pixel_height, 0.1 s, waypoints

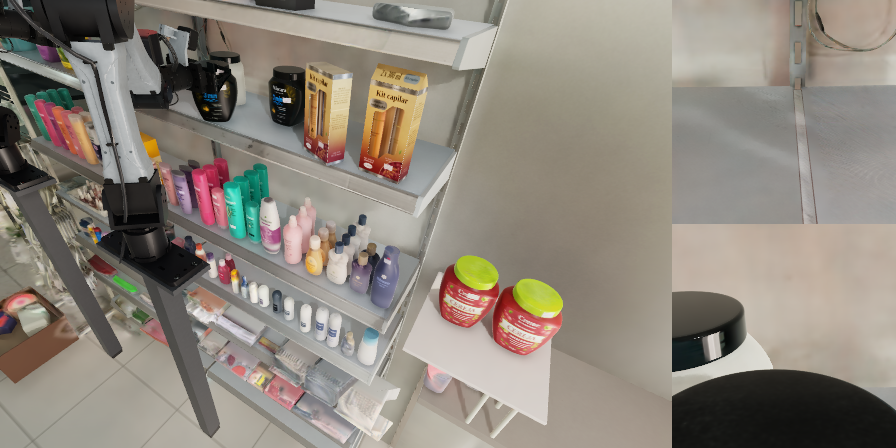R -300 221 911, 48 -2 88, 88 -1 -48, 98. L -670 173 964, 50 18 85, 86 0 -50, 98. Camera 600, 5 60 80, 100 -8 0

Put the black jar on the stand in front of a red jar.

R213065386501500499501 L066030427500500499501
